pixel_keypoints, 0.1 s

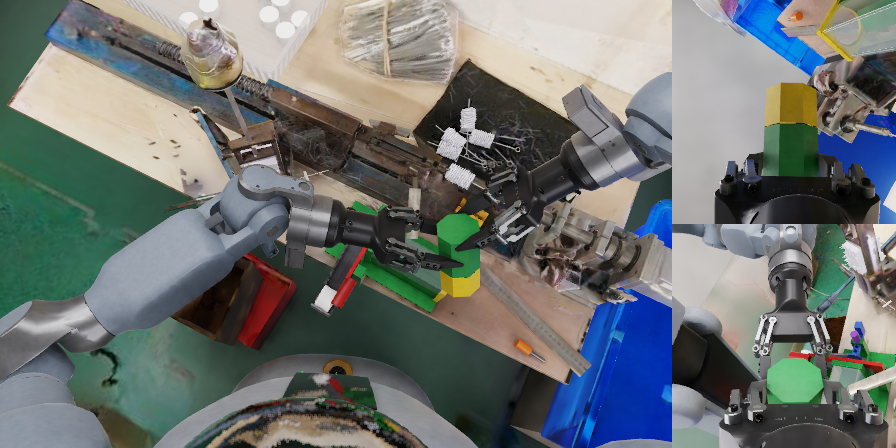R 175 11 797, -70 46 54, 8 -71 70, 58. L 173 36 822, 98 20 9, 8 -71 70, 58. Camera 1044, 0 -27 -96

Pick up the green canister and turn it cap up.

R699449500625539503621486497 L539513500616512496620563505
